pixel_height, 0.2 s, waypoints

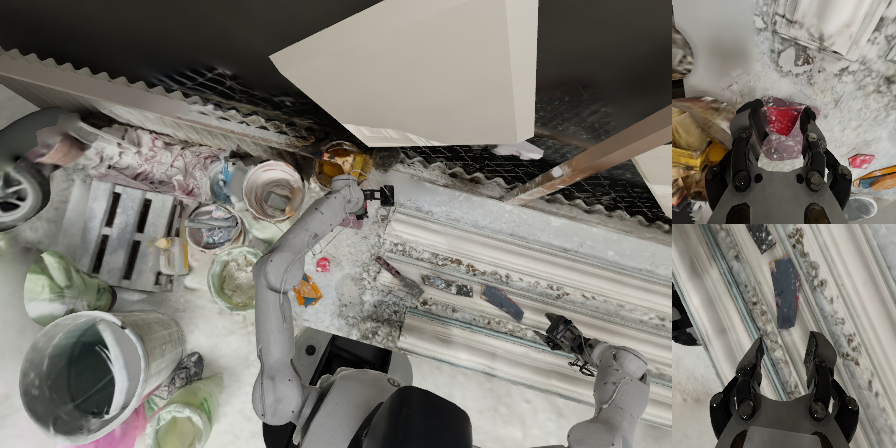R 652 1320 -123, -52 76 40, 64 3 76, 58. L 97 1381 268, 31 95 2, 4 1 -100, 46. Camera 1438, 0 99 15, 100 0 0

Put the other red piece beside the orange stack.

R541325118500500500501 L363213057500500500455
